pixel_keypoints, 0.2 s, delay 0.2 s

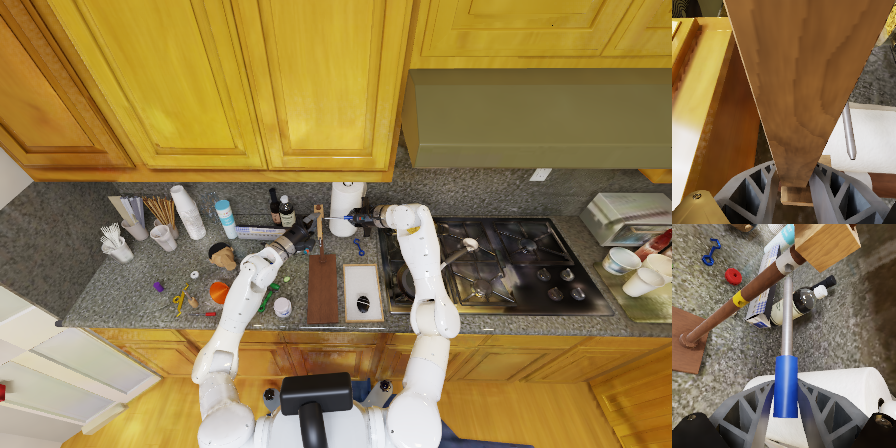R 52 -26 1130, -62 0 78, -5 -100 -4, 14. L -68 -29 1068, 62 -59 52, 1 66 75, 17. Camera 1111, -1 -68 -74

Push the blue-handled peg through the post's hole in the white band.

R532491492510495495511487495 L459518500482491494481485506
